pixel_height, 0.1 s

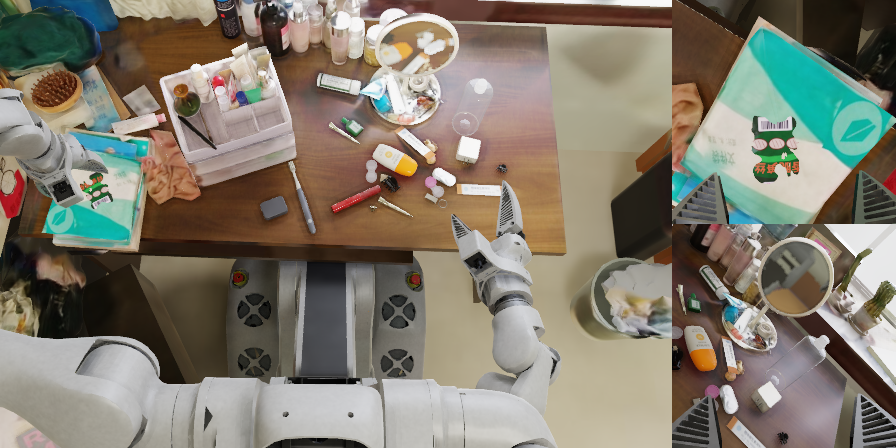R 281 1066 405, -1 47 88, 71 -62 34, 102. L -505 1163 490, -10 98 15, -87 -1 -48, 101. Camera 1306, 1 95 32, 100 -1 0

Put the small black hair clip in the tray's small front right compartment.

R486196228491478468490 L076178159500500499501
